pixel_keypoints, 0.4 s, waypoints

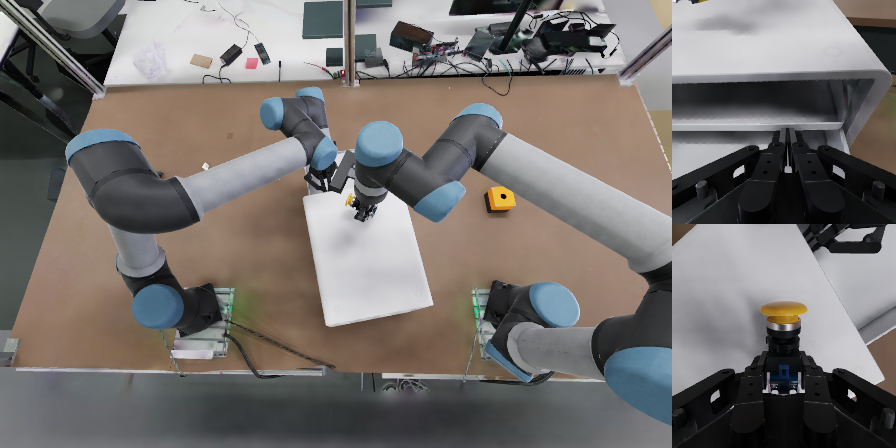R 82 -41 742, 5 32 95, 41 -87 27, 27. L -23 -85 881, 18 94 27, -98 19 -1, 1. Camera 1033, -5 -32 -95

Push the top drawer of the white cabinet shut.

R535446500530481505533472495 L485399496491460496495459496
